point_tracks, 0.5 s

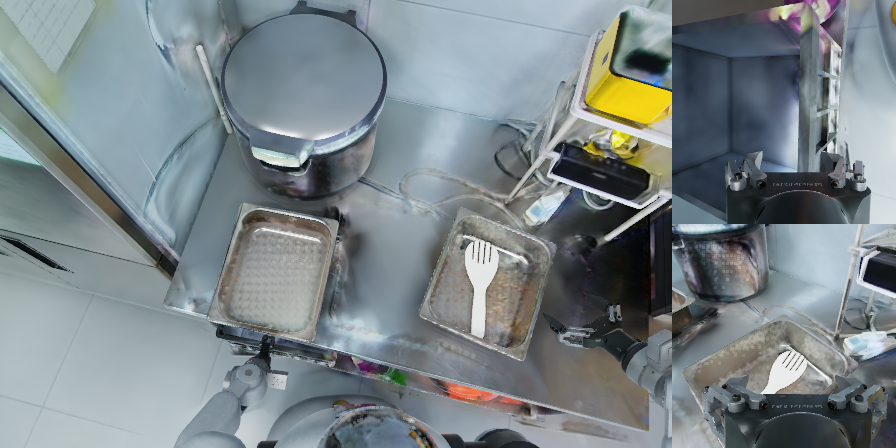R 481 167 1025, -35 -42 84, 91 -37 20, 102. L -197 374 1481, 7 -9 99, -16 98 10, 73. Camera 1821, 1 -39 -92
0: (610.1, 337.7, 0.924)
1: (539.5, 314.6, 1.012)
2: (586.4, 291.7, 1.037)
10: (262.8, 360.6, 1.361)
11: (269.3, 360.8, 1.485)
12: (273.9, 331.6, 1.476)

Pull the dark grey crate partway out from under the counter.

10: (263.7, 363.6, 1.380)
11: (270.2, 363.7, 1.503)
12: (275.1, 335.2, 1.495)
